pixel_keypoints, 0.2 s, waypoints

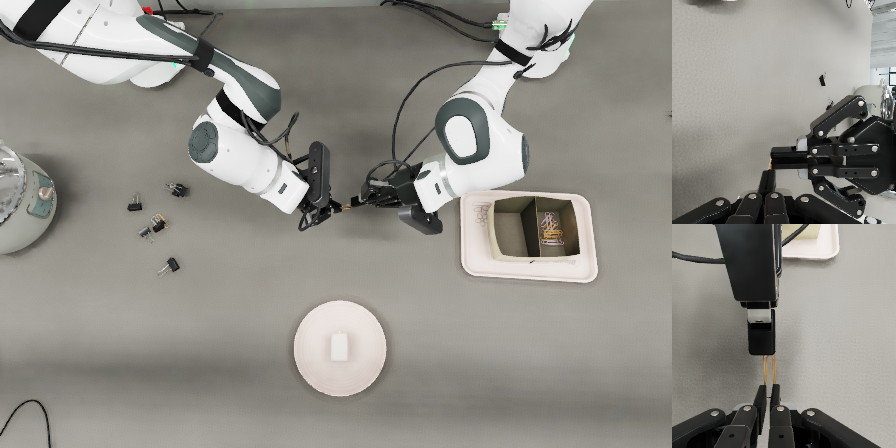R -2 -36 976, 60 27 75, -1 95 -33, 8. L 44 -49 958, -79 20 58, -61 -27 -74, 1. Camera 1035, -4 -34 -94

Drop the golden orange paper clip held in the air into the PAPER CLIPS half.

R466446498502459500502486495 L569446500518465502522468497
